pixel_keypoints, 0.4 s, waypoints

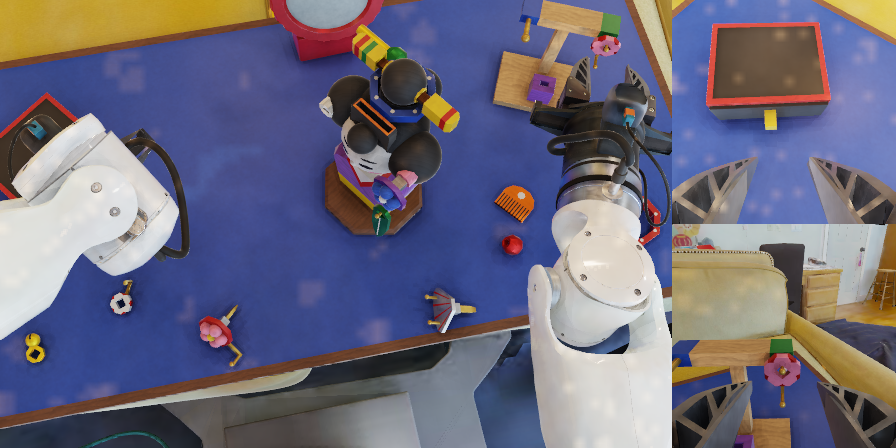R 299 -166 797, 25 -79 55, 97 25 -9, 41. L -270 -42 788, -35 -8 93, 69 -69 20, 33. Camera 1036, 0 -34 -94

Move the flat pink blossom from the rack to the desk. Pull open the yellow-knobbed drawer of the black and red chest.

R760396500741269500791287500 L255450512264428509232473507
